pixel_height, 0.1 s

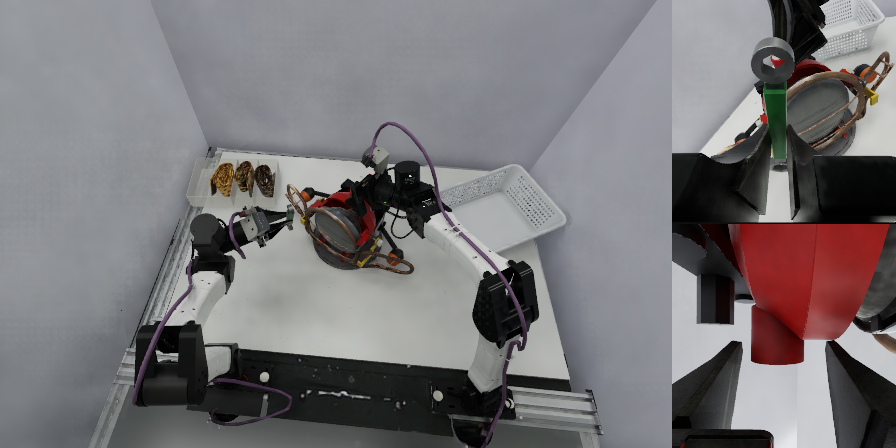R 75 757 583, -69 38 62, -66 1 -75, 68. L -103 721 474, 90 -6 44, 43 34 -84, 15. Camera 985, 2 84 54, 100 -2 0

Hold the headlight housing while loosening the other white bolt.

R359190235499518501501 L288218264500500500485
